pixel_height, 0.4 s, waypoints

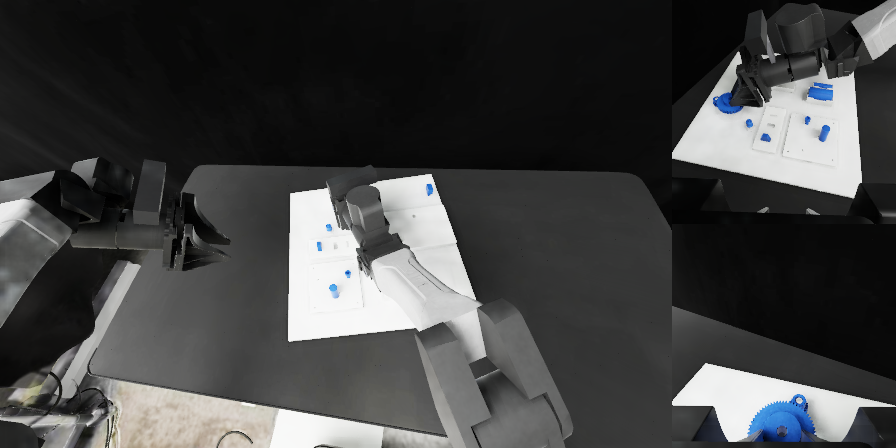R -43 550 416, -33 28 90, 94 1 34, 30. L -252 421 237, 81 56 19, 25 -2 -97, 31. Camera 598, -10 83 55, 99 12 0

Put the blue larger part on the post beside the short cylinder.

R345209033498499499470 L224250176499500500501
